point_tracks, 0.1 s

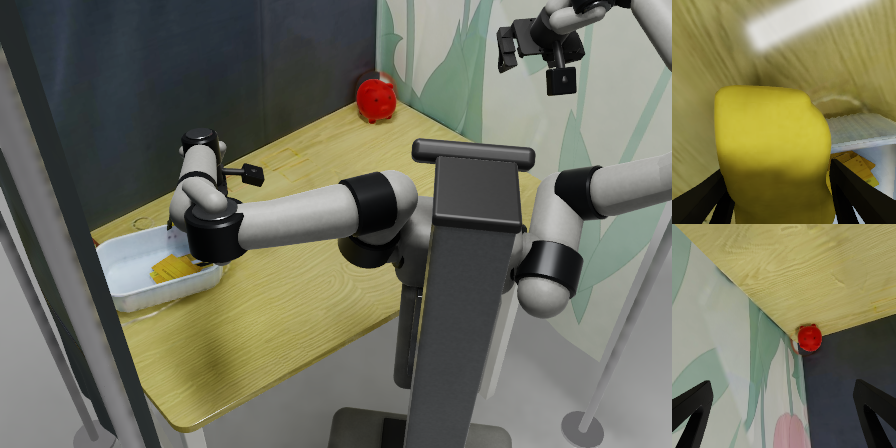R 332 -279 1189, -10 32 94, -98 13 -15, 89. L -252 -20 1417, 1 74 68, 20 66 -72, 57. Base. Camera 1031, 0 -74 -67
0: (554.6, 23.2, 1.076)
1: (555.7, 61.3, 1.197)
2: (497.1, 67.0, 1.181)
10: (206.8, 168.8, 1.336)
11: (216.0, 226.8, 1.389)
12: (213.4, 202.6, 1.445)
base: (0.000, 0.000, 0.000)

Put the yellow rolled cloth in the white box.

0: (554.8, 23.1, 1.076)
1: (555.7, 61.4, 1.197)
2: (497.1, 66.9, 1.181)
10: (195.4, 175.0, 1.321)
11: (205.7, 230.5, 1.381)
12: (202.5, 211.3, 1.424)
